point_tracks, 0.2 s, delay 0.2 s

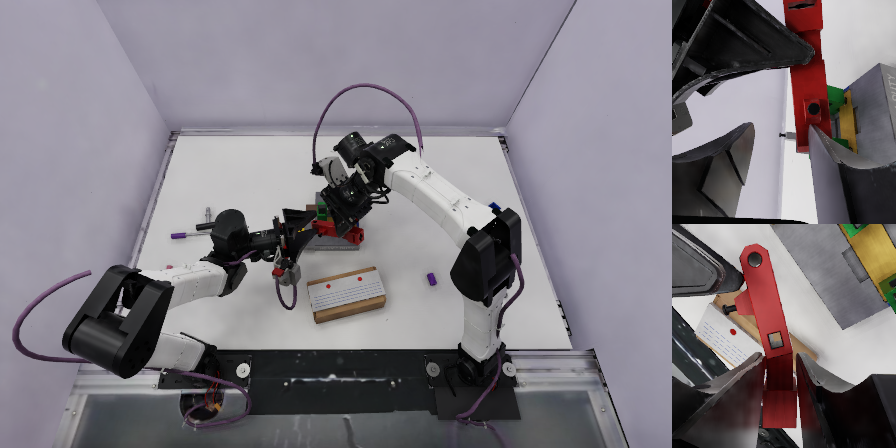R 16 6 801, -45 46 77, 60 -48 64, 24. L -55 1 795, 96 -17 20, 1 78 62, 48. Camera 853, 1 -51 -86
0: (369.6, 200.5, 0.708)
1: (337.4, 231.1, 0.787)
2: (348.4, 222.0, 0.815)
10: (260.6, 233.6, 0.771)
11: (313.1, 235.6, 0.816)
12: (311.5, 212.8, 0.774)

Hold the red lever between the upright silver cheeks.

0: (371.2, 196.3, 0.697)
1: (339.2, 220.8, 0.786)
2: (344.5, 216.6, 0.798)
10: (260.8, 233.8, 0.772)
11: (313.2, 235.8, 0.818)
12: (311.6, 212.9, 0.775)
